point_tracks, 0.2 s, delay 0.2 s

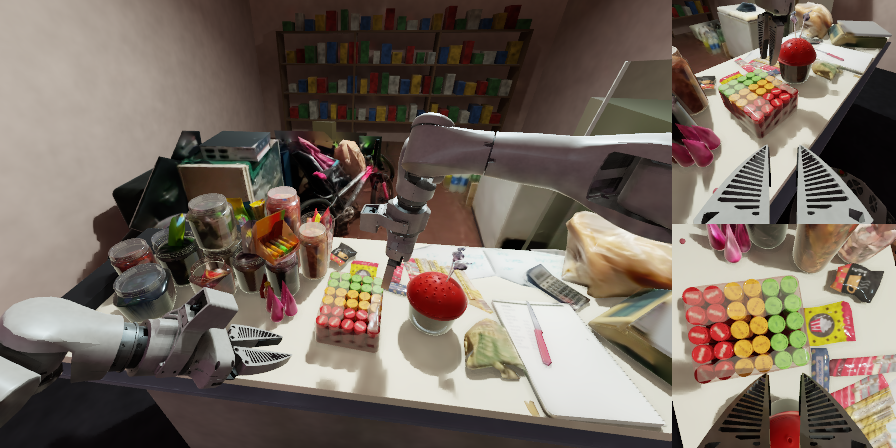R 134 141 706, -7 77 64, 35 -58 73, 40. L -110 241 522, 63 34 70, 54 46 -71, 36. Base. Camera 627, 0 -84 -55
0: (397.3, 245.0, 0.630)
1: (385.0, 286.6, 0.684)
2: (389.9, 270.0, 0.728)
10: (221.4, 347.8, 0.439)
11: (284.7, 361.0, 0.503)
12: (273.5, 338.3, 0.542)
base: (0.000, 0.000, 0.000)

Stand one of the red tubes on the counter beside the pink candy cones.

0: (397.2, 245.0, 0.630)
1: (385.0, 286.6, 0.684)
2: (389.8, 270.0, 0.728)
10: (221.4, 347.8, 0.439)
11: (284.7, 361.0, 0.503)
12: (273.5, 338.4, 0.542)
base: (0.020, -0.005, 0.003)
